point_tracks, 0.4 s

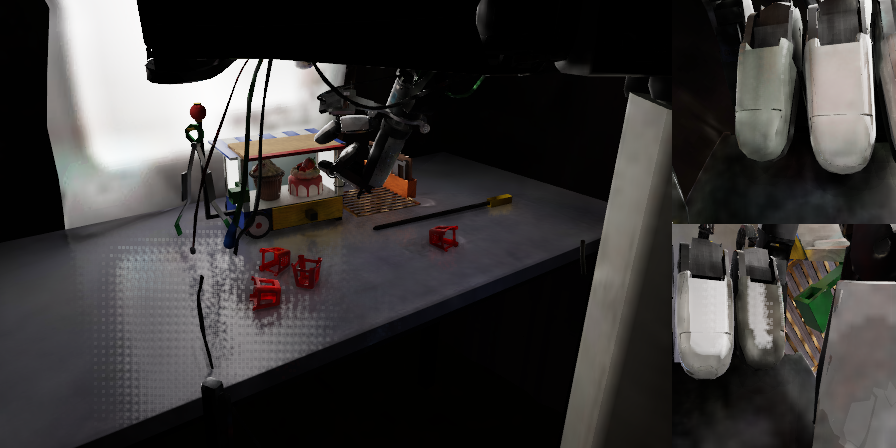R -22 -124 964, -66 -14 74, -8 -97 -25, 26, tips 41 96 68, 43 43 73, 27 74 5, 41 73 -7, 56 69 -19. L -52 -279 924, 17 68 71, 19 -73 66, 22, tips 35 -97 73, 36 -50 75, 19 -74 13, 33 -75 -3, 47 -74 -14. Camera 412, 0 -92 -38
0: (371.9, 155.9, 0.875)
1: (324.3, 165.7, 0.970)
2: (322.1, 139.2, 0.958)
3: (0.041, 0.096, 0.068)
4: (0.043, 0.043, 0.073)
5: (0.027, 0.074, 0.005)
6: (0.041, 0.073, -0.007)
7: (0.056, 0.069, -0.019)
10: (288.1, -14.5, 0.839)
11: (307.6, 50.1, 0.938)
12: (301.8, 63.4, 0.911)
13: (0.035, -0.097, 0.073)
14: (0.036, -0.050, 0.075)
15: (0.019, -0.074, 0.013)
16: (0.033, -0.075, -0.003)
17: (0.047, -0.074, -0.014)

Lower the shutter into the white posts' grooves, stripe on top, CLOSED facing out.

0: (371.3, 155.0, 0.875)
1: (323.9, 164.0, 0.970)
2: (321.8, 139.2, 0.959)
10: (289.9, -32.0, 0.811)
11: (306.8, 35.0, 0.915)
12: (300.9, 51.8, 0.880)
13: (0.034, -0.099, 0.073)
14: (0.036, -0.048, 0.076)
